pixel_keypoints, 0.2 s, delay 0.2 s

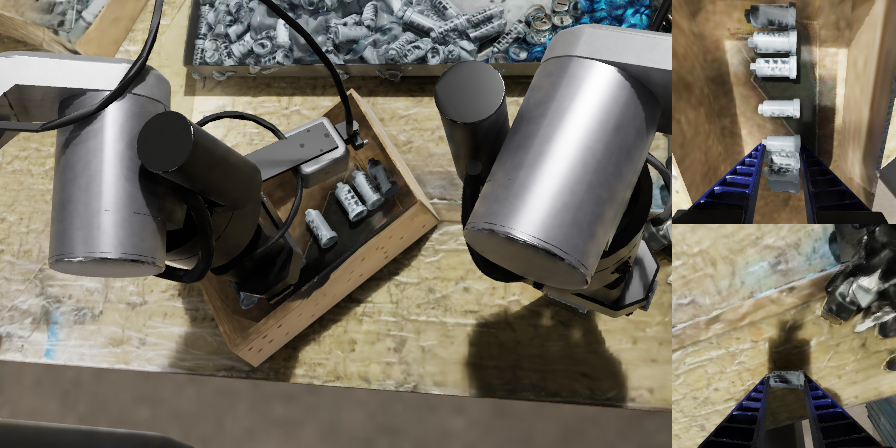R 189 55 676, 27 26 93, 87 34 -35, 35. L -47 23 751, 34 18 92, 51 79 -35, 36. Camera 714, -26 -25 -93

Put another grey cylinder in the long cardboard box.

R713508388705558400730576416 L360474426451566433411468441
